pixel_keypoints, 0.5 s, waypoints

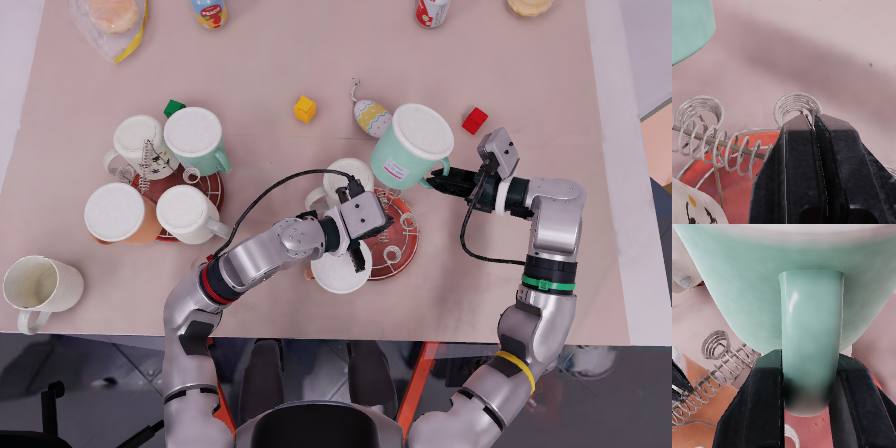R 153 -70 689, -84 -25 48, 52 -62 59, 15. L 80 -4 699, 82 -17 54, 35 91 -24, 2. Camera 853, 2 -26 -97

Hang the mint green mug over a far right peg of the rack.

R697457484613435504619424489 L492515521557501519552481519
